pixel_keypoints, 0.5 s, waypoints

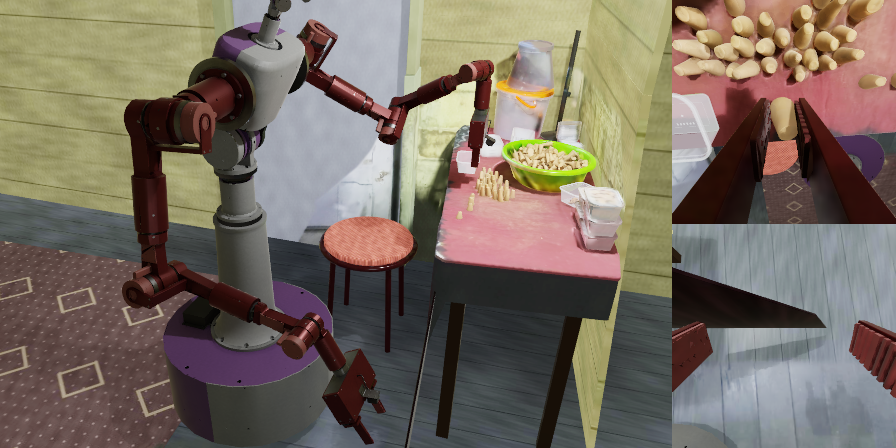R 89 473 1393, 48 84 25, -34 44 -83, 92. L 445 -199 1882, 0 88 47, -31 45 -84, 15. Base. Head 47 47. Camera 804, 0 -88 -48

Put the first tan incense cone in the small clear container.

R513738500 L641335560637387561638384557 B500500501 E500499
